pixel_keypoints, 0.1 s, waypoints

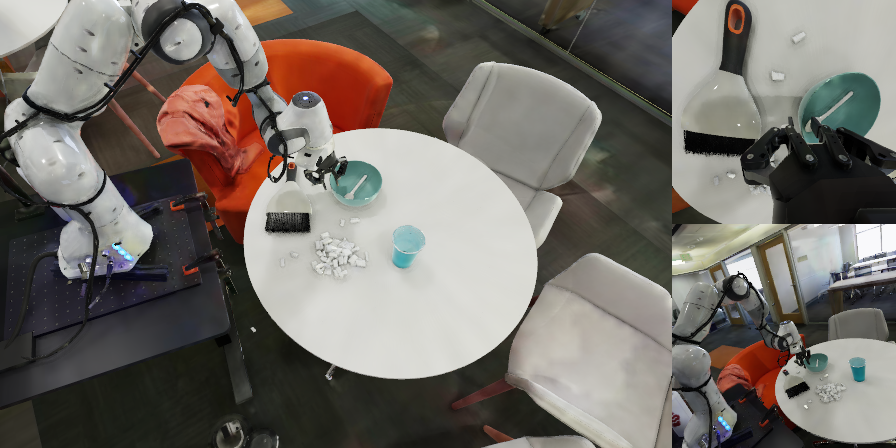R -18 -128 1277, 15 52 84, 94 -33 3, 36. Camera 1062, 2 -56 -83

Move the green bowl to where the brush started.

R490406508486447508506437507
